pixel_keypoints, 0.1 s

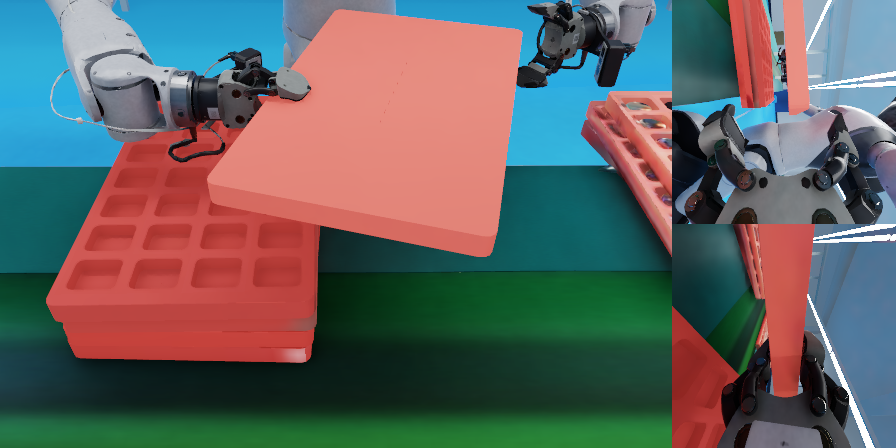R -43 -168 764, 100 2 -2, 0 -74 -67, 31. L 308 -290 926, -86 34 -38, -3 -78 -63, 112. Camera 602, 0 -76 -64

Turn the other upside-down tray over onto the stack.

R367306485456312464454293490 L751205511706170513694291519
